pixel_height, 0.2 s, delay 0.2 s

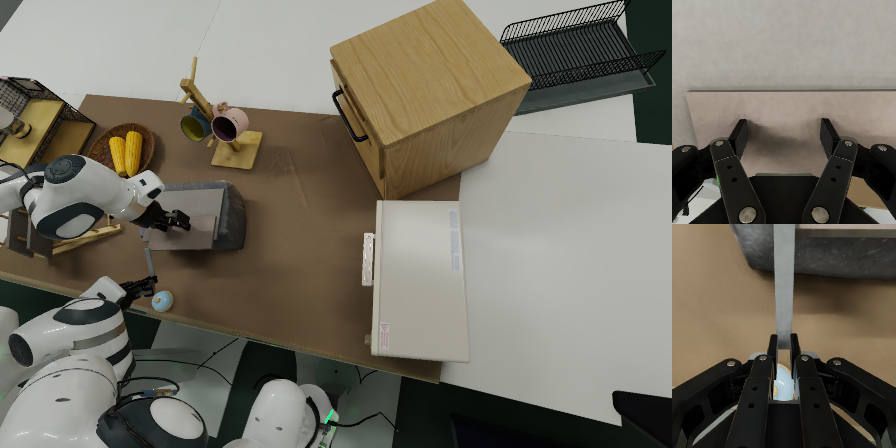R -666 826 155, 1 85 52, 100 -1 -1, 14. L -583 784 299, 1 100 0, 100 -1 -1, 71. Camera 921, -14 93 34, 99 15 0

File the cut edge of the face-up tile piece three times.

R162277097495501500486 L178228134501500501499
